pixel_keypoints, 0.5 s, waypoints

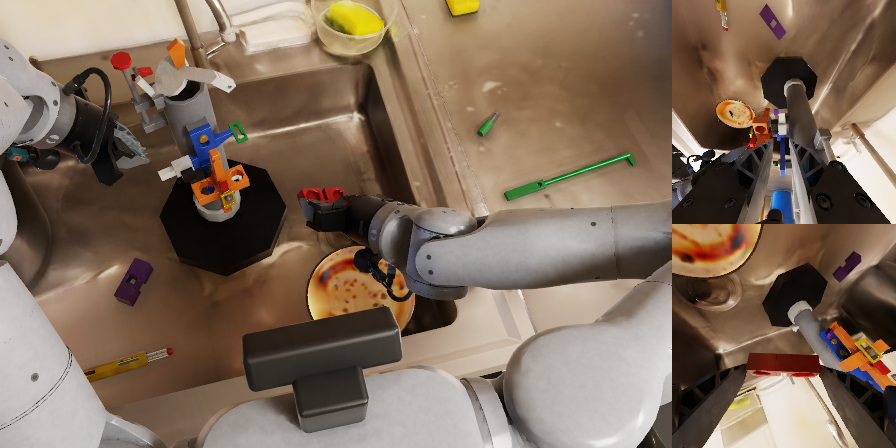R -15 -35 1032, -59 -29 76, -80 9 -59, 73. L -254 -97 926, 43 19 88, -45 -80 39, 18. Camera 1115, 0 -44 -90

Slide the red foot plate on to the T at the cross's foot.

R466524515451488510420502545 L241349500305373501316410499
